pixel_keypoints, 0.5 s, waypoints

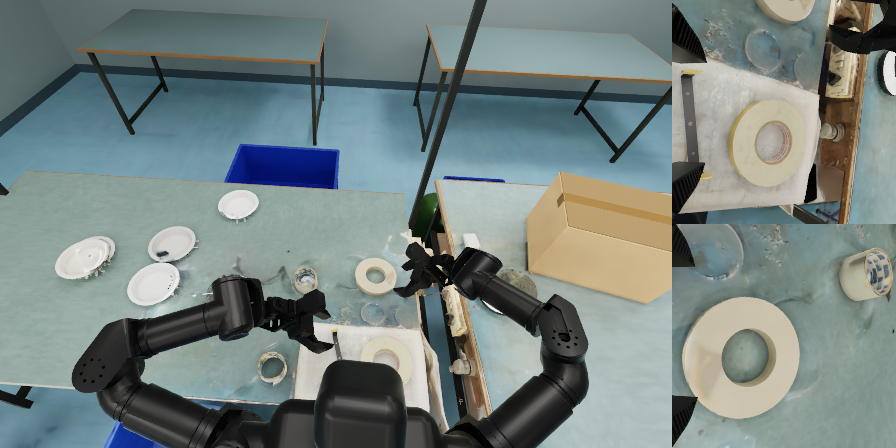R 215 199 1154, -58 30 76, 41 -69 59, 94. L -18 312 940, 65 43 62, 11 76 -64, 79. Camera 1087, 3 -65 -76

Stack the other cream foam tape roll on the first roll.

R568575525540606522549568523 L464646500496689497492635503
